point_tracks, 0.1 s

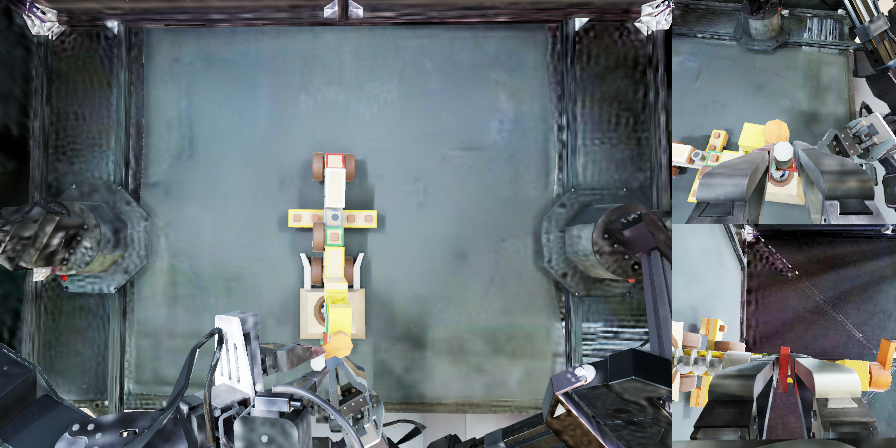R -2 190 522, -49 -87 3, -1 -3 -100, 7. L -20 152 399, 73 -5 69, 11 99 -5, 12. Camera 700, -2 -4 -100
0: (375.8, 430.6, 0.519)
1: (334.7, 353.5, 0.535)
2: (334.4, 359.7, 0.509)
10: (213.0, 405.0, 0.317)
11: (319.1, 377.1, 0.399)
12: (316.1, 348.1, 0.400)

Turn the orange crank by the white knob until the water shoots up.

0: (373.3, 434.4, 0.514)
1: (331.5, 357.0, 0.531)
2: (330.7, 361.7, 0.511)
10: (207.0, 398.9, 0.318)
11: (312.1, 363.0, 0.402)
12: (309.3, 344.9, 0.403)
